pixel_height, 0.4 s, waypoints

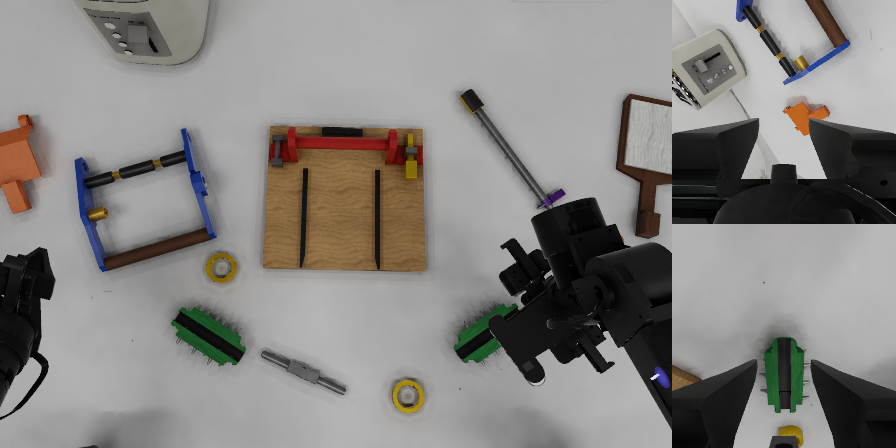R 250 680 57, 1 100 0, 54 0 -84, 46. L -326 588 89, -9 65 76, -43 66 -61, 46. Camera 759, 0 97 24, 100 0 0

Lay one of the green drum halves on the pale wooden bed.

R520313032501500501499 L037272170500500500501
